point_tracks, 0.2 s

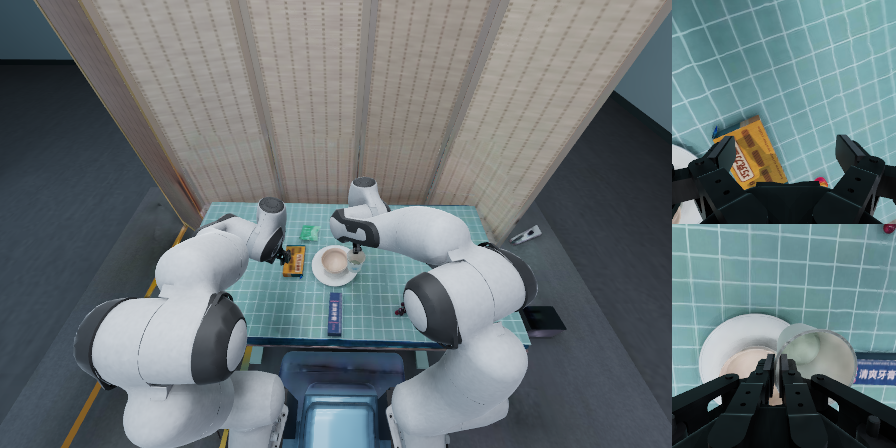R 77 97 1051, -2 68 73, 1 73 -68, 5. L -243 128 1020, -20 55 81, -91 -40 5, 84. Camera 1061, 0 -63 -78
0: (358.4, 228.3, 0.964)
1: (355.6, 246.6, 1.060)
2: (356.0, 251.7, 1.043)
10: (271.5, 242.0, 0.923)
11: (258.8, 252.3, 1.023)
12: (283.9, 263.6, 1.017)

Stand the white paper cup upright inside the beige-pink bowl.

0: (347.0, 221.4, 0.990)
1: (346.0, 240.9, 1.083)
2: (346.1, 244.8, 1.069)
10: (271.4, 242.0, 0.923)
11: (258.7, 252.3, 1.023)
12: (283.8, 263.7, 1.017)
